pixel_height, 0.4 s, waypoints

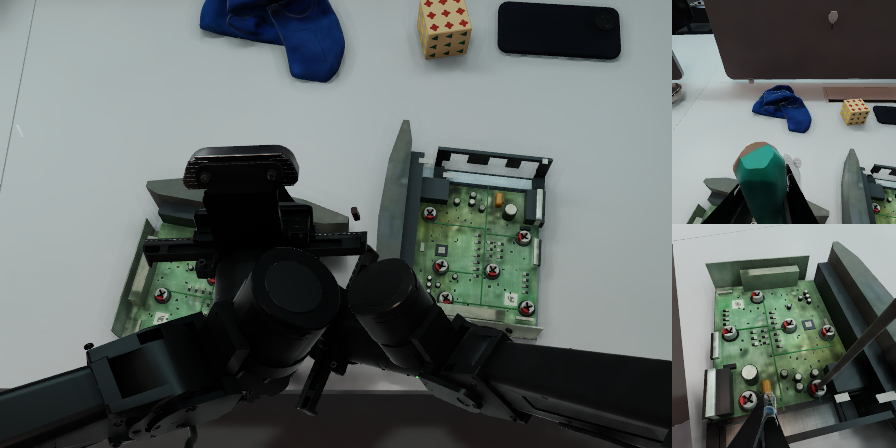R -72 784 218, -77 55 33, 38 -1 92, 0. L -78 589 283, -3 30 95, 100 1 3, 20. Camera 847, -2 93 38, 100 2 0

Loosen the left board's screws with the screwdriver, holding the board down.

R291320053497501496500 L256175267500498501480
